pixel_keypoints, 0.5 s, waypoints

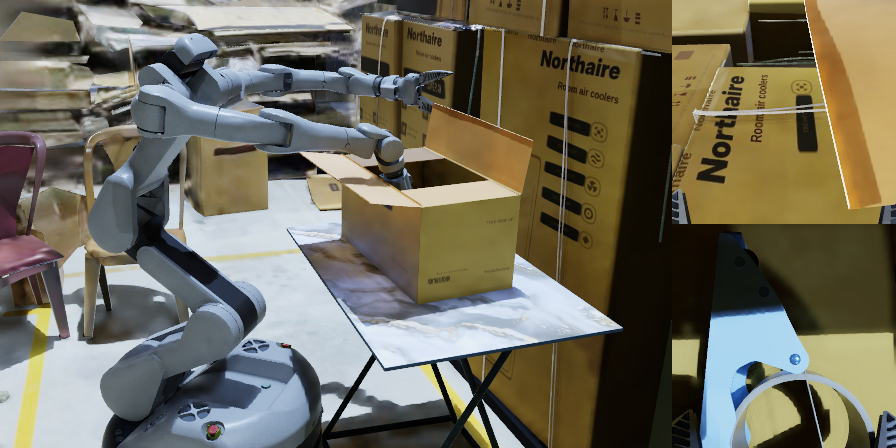R 232 42 2127, 29 77 57, 89 -43 13, 110. L 356 -412 2259, 80 20 -57, 1 94 34, 119. Camera 825, 0 -94 -34

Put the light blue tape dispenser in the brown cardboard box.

R568474500556536500597506501 L579301500610337499612276501
